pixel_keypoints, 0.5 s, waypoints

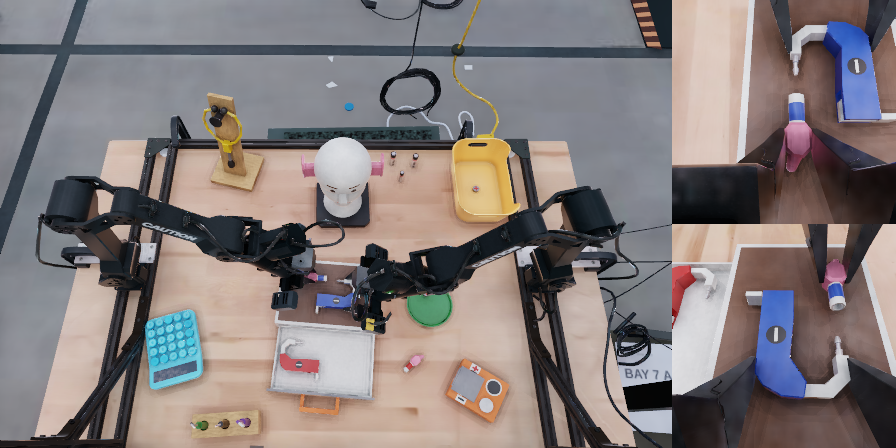R 31 150 997, -70 24 67, 8 -91 41, 64. L -56 114 1004, 58 37 73, -8 91 -40, 18. Camera 1031, -1 -40 -91

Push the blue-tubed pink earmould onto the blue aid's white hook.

R557590500514618509514588492 L443554506479586509480573502
